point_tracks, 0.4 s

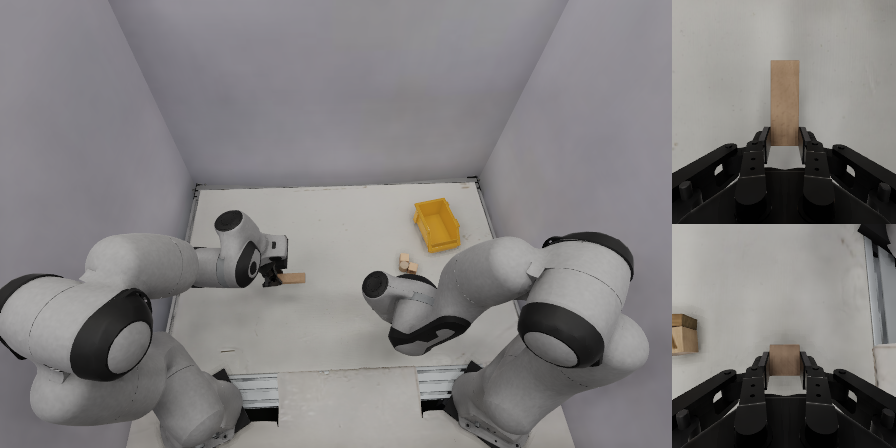R 212 305 1136, 37 49 79, 4 84 -54, 28. L -179 160 1135, 22 52 83, 3 84 -53, 28. Camera 1168, 1 -55 -84
0: (395.8, 311.1, 1.041)
1: (404.0, 315.4, 1.149)
2: (406.2, 330.8, 1.123)
10: (262.7, 259.0, 1.035)
11: (277.3, 283.4, 1.122)
12: (278.1, 268.9, 1.148)

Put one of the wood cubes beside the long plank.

0: (394.3, 314.2, 1.053)
1: (403.5, 323.1, 1.153)
2: (404.3, 329.5, 1.141)
10: (262.8, 259.0, 1.035)
11: (277.6, 279.1, 1.129)
12: (277.9, 273.0, 1.140)
